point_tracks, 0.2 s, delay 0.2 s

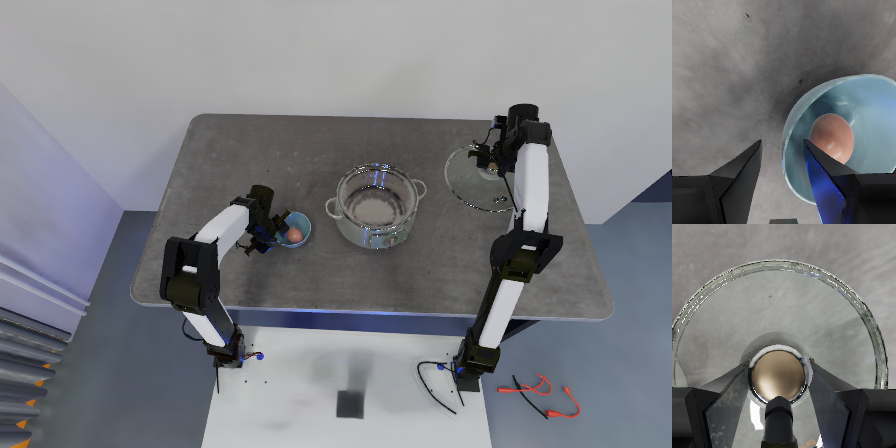R 427 -158 975, 9 11 99, 98 16 -11, 45. L -174 51 1062, 18 35 92, 70 -70 13, 35. Camera 987, -1 -51 -86
0: (509.6, 152.6, 0.856)
1: (480.2, 164.6, 0.978)
2: (504.6, 168.0, 0.971)
10: (262.6, 227.3, 0.952)
11: (284.2, 234.8, 1.066)
12: (270.8, 247.7, 1.059)

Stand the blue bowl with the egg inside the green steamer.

0: (509.6, 152.6, 0.856)
1: (488.7, 165.8, 0.976)
2: (496.2, 166.8, 0.974)
10: (262.7, 227.7, 0.954)
11: (280.3, 239.0, 1.065)
12: (275.4, 243.8, 1.063)
